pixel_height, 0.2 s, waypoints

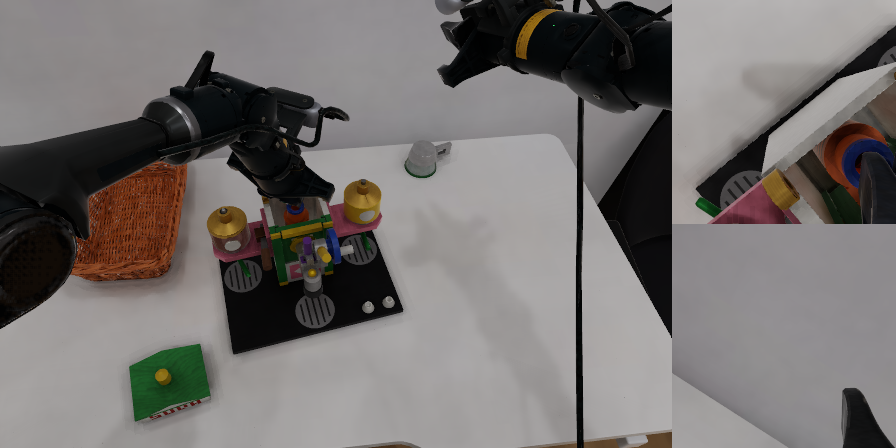R 145 304 521, -35 37 86, 76 -42 49, 20. L -61 520 445, 15 93 32, 91 0 -41, 9. Camera 695, 0 80 60, 100 0 0

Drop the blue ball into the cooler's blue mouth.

R461025390500500501499 L293198170498499501497
